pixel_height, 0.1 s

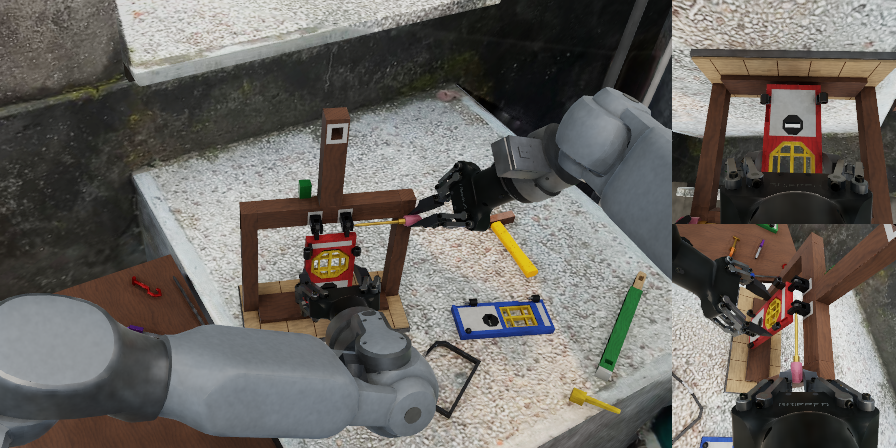R 154 669 711, -57 75 32, -18 -50 84, 13. L 42 751 684, -17 39 90, -98 1 -19, 70. Camera 869, 5 69 72, 100 -7 0

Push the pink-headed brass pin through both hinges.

R410219202500500500487 L329271118500500500459
